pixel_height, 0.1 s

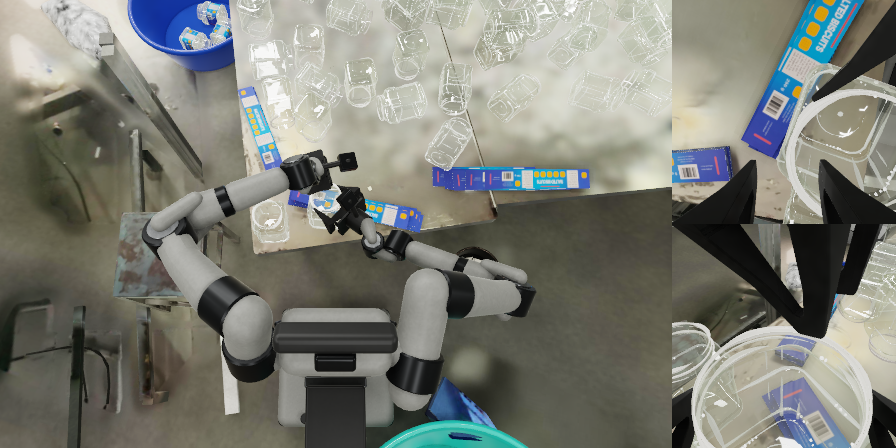R -23 1095 423, -72 26 64, 66 1 75, 88. L -39 1052 466, 21 96 21, 23 16 -96, 33. Camera 1320, 0 95 31, 100 0 0

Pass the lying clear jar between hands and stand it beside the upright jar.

R329200225500500500495 L323180262500499500501
